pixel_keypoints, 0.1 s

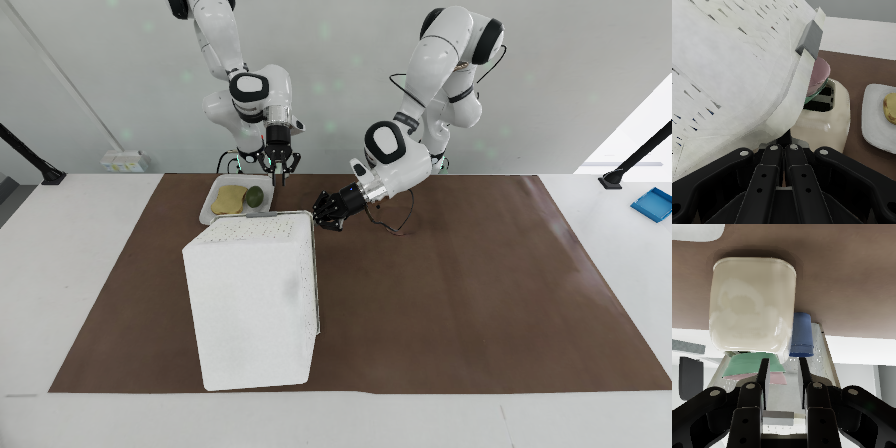R -174 -128 823, 1 100 -2, 100 -1 6, 26. L -76 -2 712, -88 46 15, -31 -77 55, 1. Camera 790, 1 -59 -81

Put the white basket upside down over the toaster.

R443378497435437496451437496 L511467500471497497472502503
